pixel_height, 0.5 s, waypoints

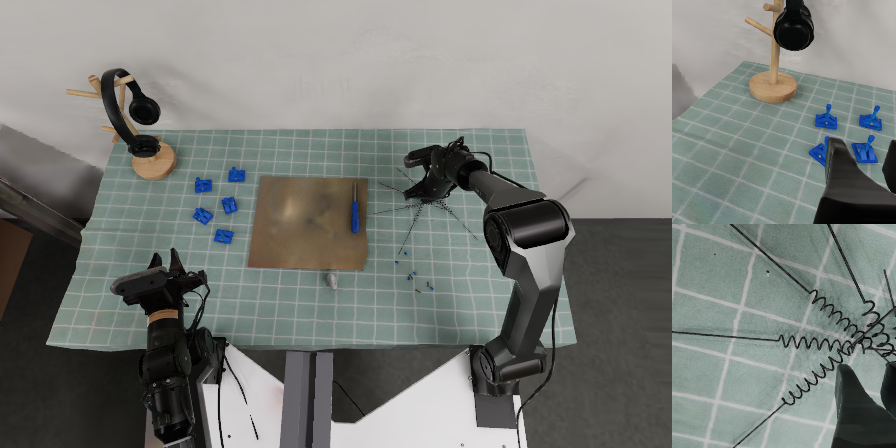R 232 846 421, 2 99 11, 96 -5 27, 18. L -333 704 219, -28 31 91, 96 2 29, 26. Camera 910, 0 92 38, 100 0 0

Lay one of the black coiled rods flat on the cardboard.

R435191073487442498499 L166258206500500500501
